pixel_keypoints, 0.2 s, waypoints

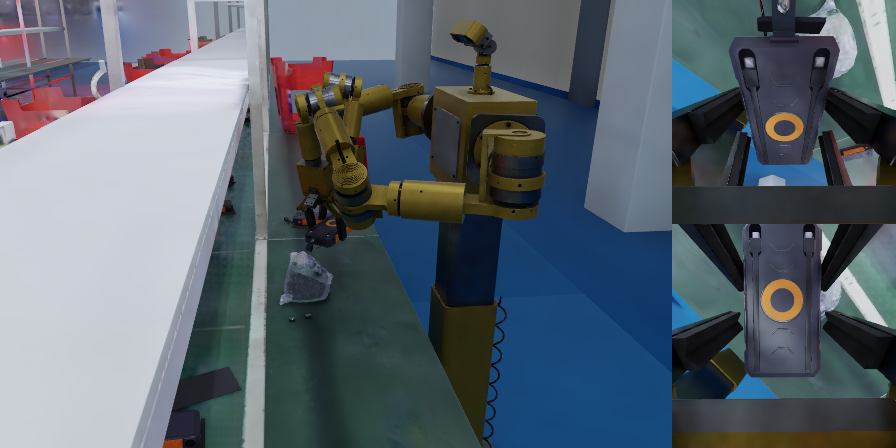R 3 5 1599, -14 98 13, -83 -19 52, 91. L -21 32 1570, 16 82 55, -83 -19 53, 84. Camera 760, 0 -94 -34

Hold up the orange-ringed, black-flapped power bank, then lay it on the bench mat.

R507444501518514501485503501 L485462500480513497505522503
